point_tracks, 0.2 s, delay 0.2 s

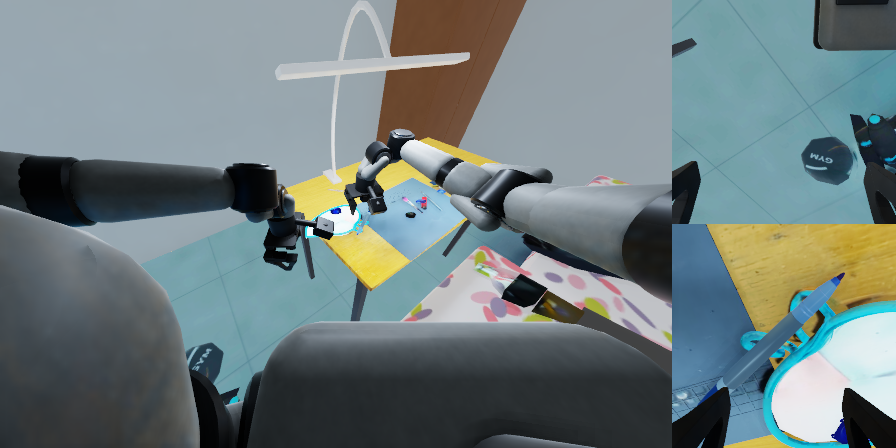R 85 -46 628, 0 70 72, -96 20 -20, 60. L -114 70 477, 0 70 72, -2 72 -70, 89. Base. Camera 479, 0 -70 -72
0: (365.6, 179.0, 0.542)
1: (372.5, 208.1, 0.636)
2: (350.1, 212.6, 0.620)
10: (281.2, 217.4, 0.391)
11: (286.7, 270.7, 0.439)
12: (294.8, 235.2, 0.515)
base: (0.000, 0.000, 0.000)

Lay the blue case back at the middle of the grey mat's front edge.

0: (365.7, 179.0, 0.542)
1: (372.5, 208.1, 0.636)
2: (350.1, 212.6, 0.619)
10: (281.3, 217.4, 0.391)
11: (286.8, 270.8, 0.439)
12: (294.9, 235.2, 0.515)
base: (0.019, 0.005, 0.039)
